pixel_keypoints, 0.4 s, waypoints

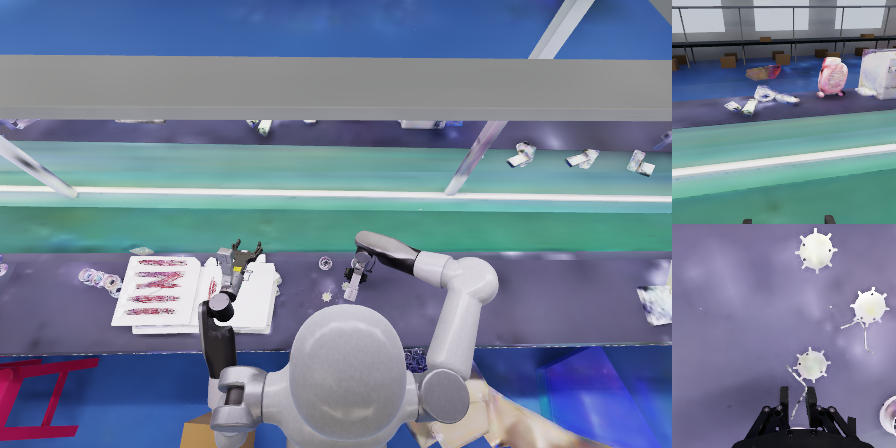R 71 232 1188, -13 60 79, -94 -32 9, 16. L -319 74 1069, 12 -72 68, 99 12 -4, 69. Camera 1224, 2 -45 -89

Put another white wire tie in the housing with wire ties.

R527545523522571517517567518 L402571500
